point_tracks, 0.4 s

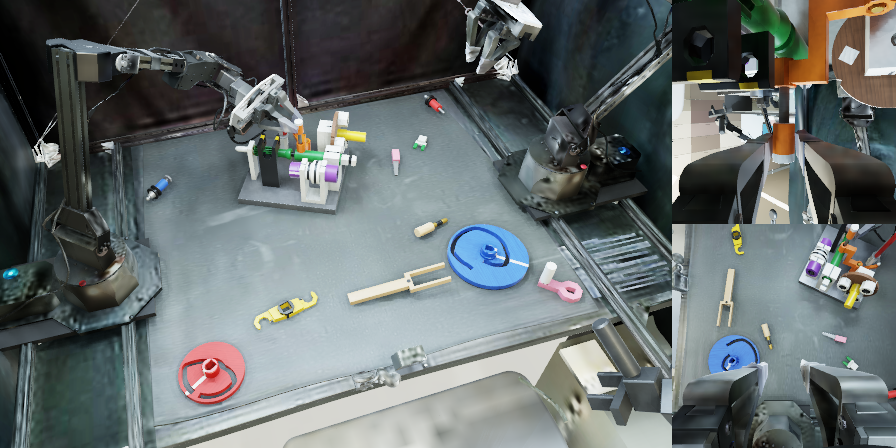R 237 -274 938, -36 71 61, -29 -71 64, 28. L -80 -199 1119, 82 57 -2, 47 -66 59, 15. Camera 864, 0 -67 -74
0: (516.1, -7.0, 0.864)
1: (483.3, 68.9, 0.922)
2: (470.1, 54.1, 0.953)
10: (247.3, 91.3, 1.121)
11: (300.5, 120.3, 1.129)
12: (291.5, 129.9, 1.108)

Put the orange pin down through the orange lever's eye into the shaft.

0: (516.1, -6.9, 0.865)
1: (483.3, 69.1, 0.922)
2: (470.1, 54.1, 0.953)
10: (247.4, 93.0, 1.124)
11: (298.7, 123.9, 1.127)
12: (293.6, 129.4, 1.116)
